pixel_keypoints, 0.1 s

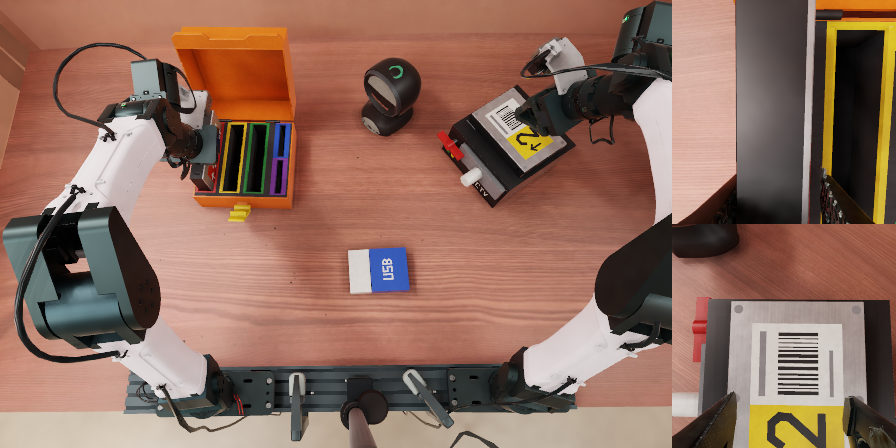R 334 -196 689, -28 -14 95, 83 -53 17, 51. L -251 -140 778, 4 -3 100, 100 4 -4, 37. Camera 787, -2 -31 -95

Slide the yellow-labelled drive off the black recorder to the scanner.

R718268554653311549680285547 L342373496385389497351387496
